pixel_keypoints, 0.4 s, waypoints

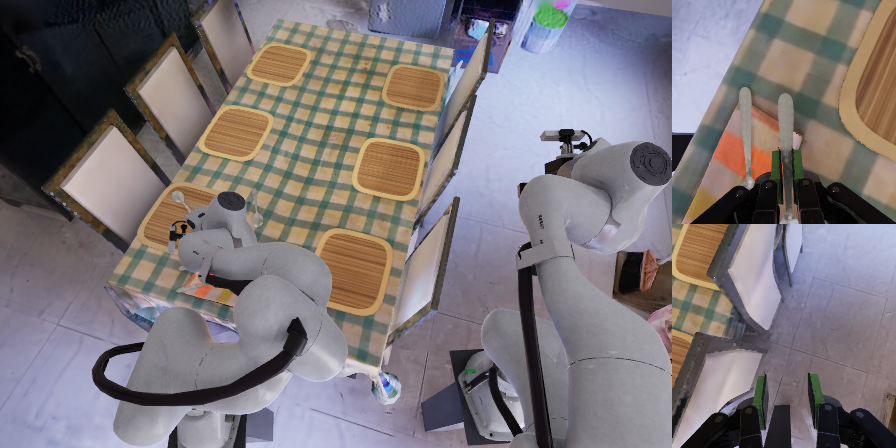R 464 -75 907, -1 4 100, 100 -5 1, 39. L -417 121 1174, -48 52 71, -17 -84 51, 11. Camera 1134, -1 -51 -86

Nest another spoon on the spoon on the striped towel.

R724443500680454500707452500 L373535496362560492363569497
